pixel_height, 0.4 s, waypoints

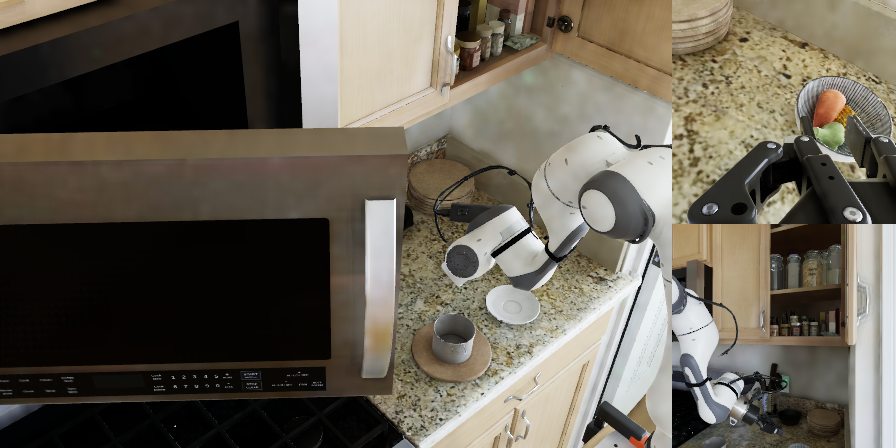R 374 1229 1386, 37 52 77, 93 -15 -35, 31. Camera 1353, 0 65 76, 100 0 0

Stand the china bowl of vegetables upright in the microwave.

R494240066515498493499
